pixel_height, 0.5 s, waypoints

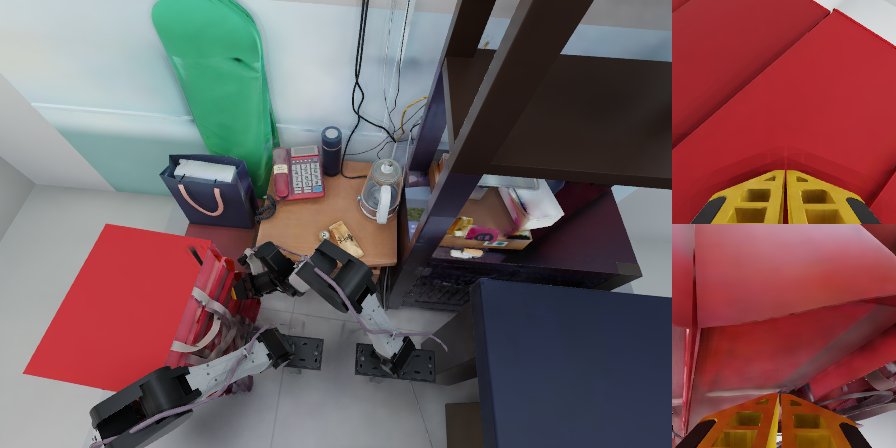R -267 970 289, -87 43 -23, 34 88 34, 0. L -480 966 34, -36 51 78, -68 -72 16, 0. Camera 986, 2 88 47, 100 -2 0

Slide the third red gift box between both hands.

R230284033507501506500 L139381029505501497500
